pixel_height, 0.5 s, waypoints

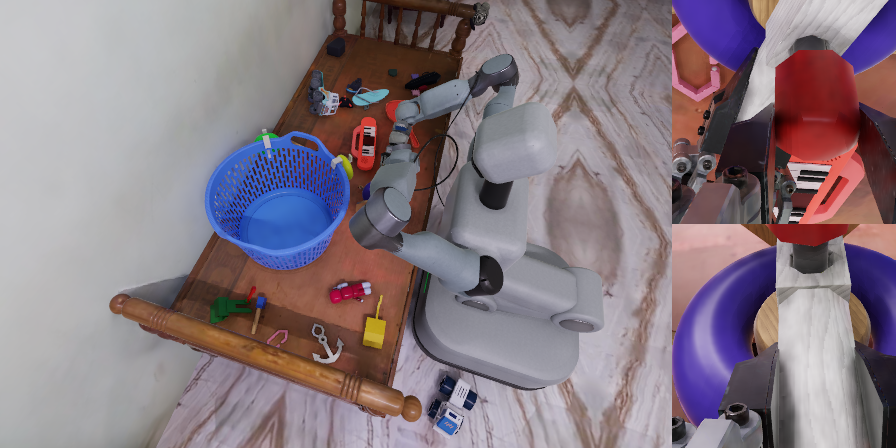R 193 1098 846, -33 50 -80, -92 1 38, 27. L 179 1041 810, -7 88 47, -99 -2 -10, 30. Camera 1180, 0 86 51, 100 0 0

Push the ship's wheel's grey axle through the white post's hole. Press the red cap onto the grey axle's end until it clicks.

R384183083500500500474 L382184122500500500470
